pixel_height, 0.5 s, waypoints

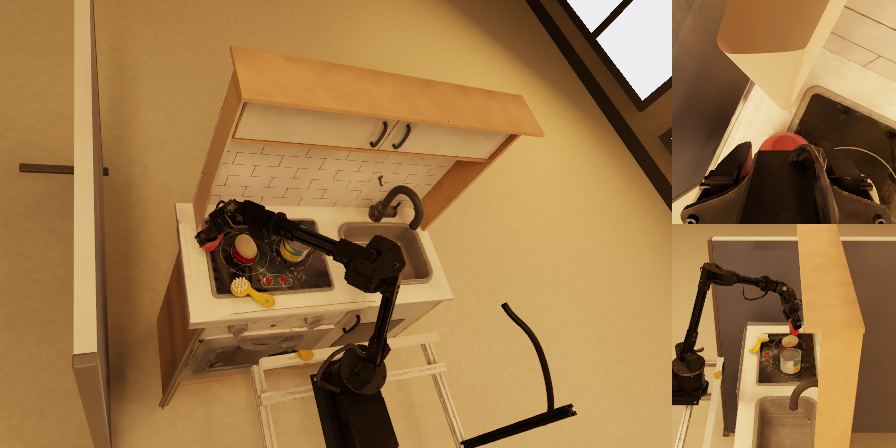R 95 868 572, -22 95 23, 75 1 66, 48. Camera 912, 32 75 58, 92 -40 0

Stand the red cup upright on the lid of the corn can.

R213235042500500500481
